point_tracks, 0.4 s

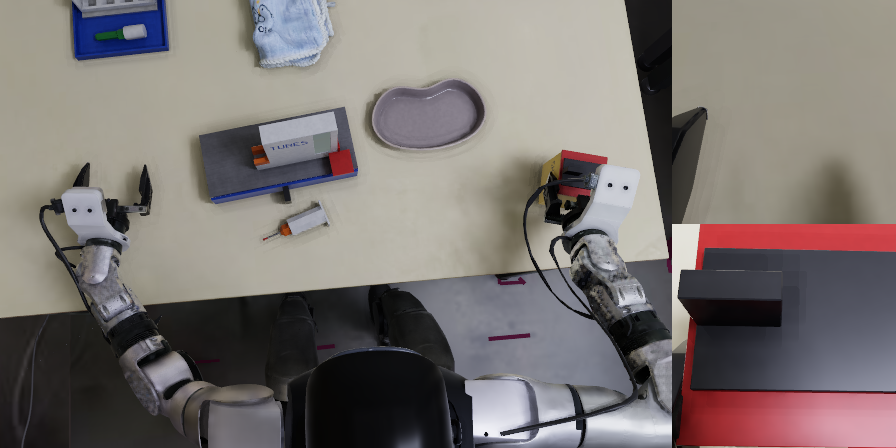R 351 -59 875, 13 -71 69, 99 16 -1, 66. L -334 -81 902, -1 -90 43, 100 2 7, 81. Camera 921, 0 -15 -99
0: (587.3, 243.4, 0.792)
1: (544.8, 179.2, 0.876)
2: (602.4, 188.6, 0.875)
10: (104.5, 243.2, 0.851)
11: (150.7, 172.0, 0.906)
12: (83.1, 170.1, 0.899)

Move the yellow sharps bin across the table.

0: (606.4, 236.3, 0.797)
1: (572.1, 172.5, 0.880)
2: (620.0, 183.1, 0.877)
10: (104.5, 243.2, 0.851)
11: (150.6, 172.0, 0.906)
12: (83.1, 170.1, 0.899)
